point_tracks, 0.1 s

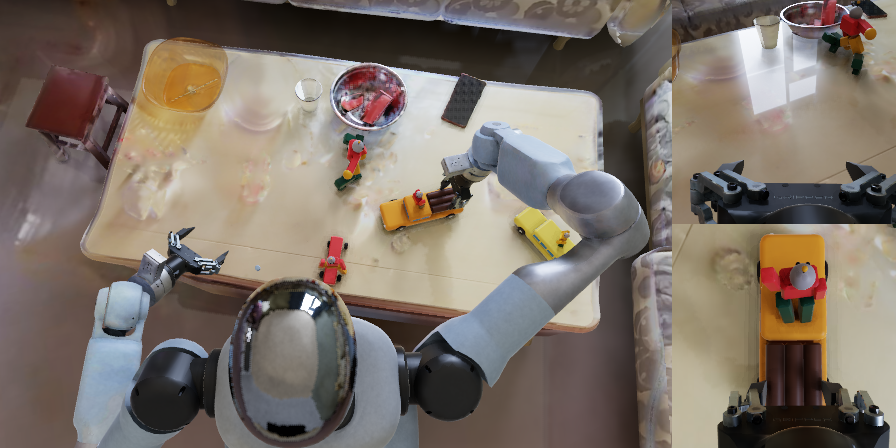R 295 -68 1336, -15 34 93, -25 -92 30, 56. L -305 37 1220, 40 -42 81, 83 55 -12, 103. Camera 1298, 0 -31 -95
0: (462.4, 180.1, 1.225)
1: (449.8, 211.9, 1.325)
2: (440.8, 186.3, 1.347)
10: (180.1, 262.6, 1.122)
11: (232.2, 252.8, 1.212)
12: (192.3, 225.3, 1.227)

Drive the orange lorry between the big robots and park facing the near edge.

0: (451.1, 185.9, 1.221)
1: (438.2, 216.3, 1.321)
2: (431.4, 191.8, 1.343)
10: (190.8, 252.3, 1.133)
11: (242.3, 249.8, 1.222)
12: (206.9, 217.4, 1.240)
